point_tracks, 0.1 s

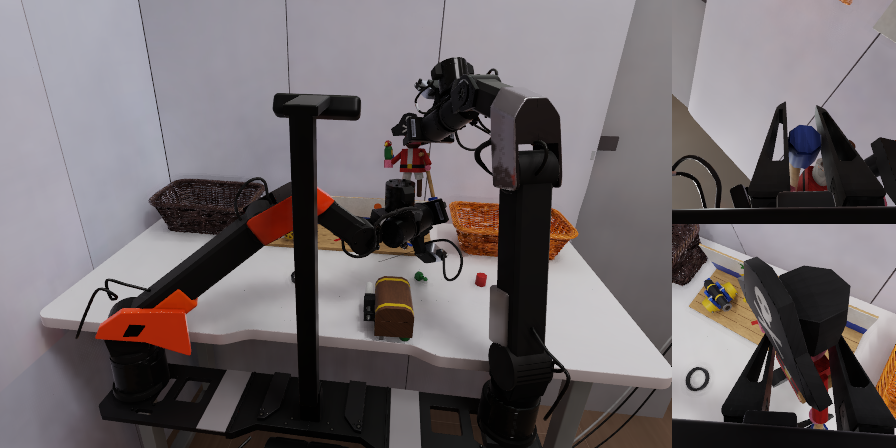R 177 -187 967, -33 16 93, 94 -2 33, 37. L 233 -42 963, 62 -31 72, -70 19 69, 20. Camera 520, 1 -91 -41
0: (442.9, 122.1, 0.856)
1: (402.5, 141.8, 0.958)
2: (424.3, 142.9, 0.977)
10: (412.3, 221.6, 0.877)
11: (430.7, 207.4, 0.977)
12: (446.0, 203.6, 0.949)

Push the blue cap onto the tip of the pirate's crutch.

0: (443.3, 123.0, 0.858)
1: (410.7, 143.1, 0.967)
2: (418.4, 143.3, 0.973)
10: (411.7, 215.7, 0.875)
11: (434.0, 200.4, 0.967)
12: (441.6, 198.2, 0.953)
